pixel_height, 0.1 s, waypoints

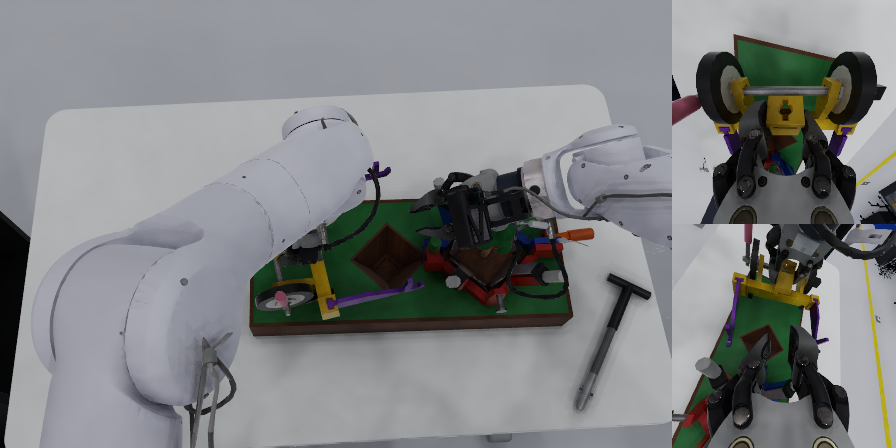R 113 811 354, -89 46 -3, -23 -37 90, 22. L -58 870 342, -20 98 -1, -24 -4 97, 40. Camera 1019, 0 92 39, 100 0 0

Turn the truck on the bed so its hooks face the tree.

R421220208500500500501 L294244131495520505460
